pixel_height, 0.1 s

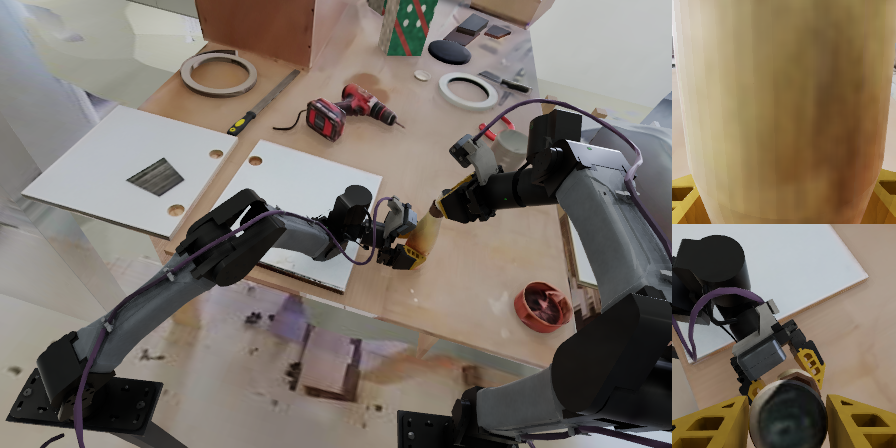R 264 467 447, -50 74 46, 69 1 73, 36. L 268 639 459, 98 6 -19, -19 0 -98, 56. Camera 706, 10 78 62, 99 -13 0

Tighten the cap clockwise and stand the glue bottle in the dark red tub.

R447199230500502499485 L421246067500500500479
